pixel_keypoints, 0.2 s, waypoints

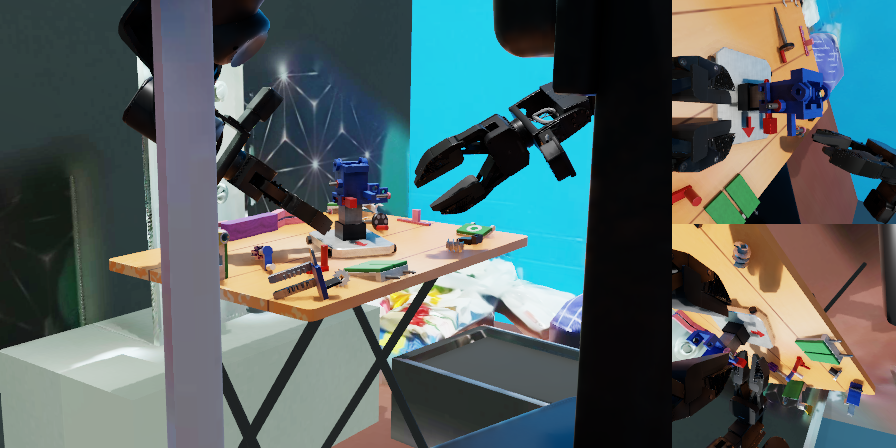R 144 -47 1333, -83 55 12, -52 -65 -56, 44. L -25 -1 1345, 77 52 37, 32 19 -93, 20. Camera 311, 0 -98 -20

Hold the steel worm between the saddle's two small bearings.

R654373505606466506584429500 L422435500488500499479493502
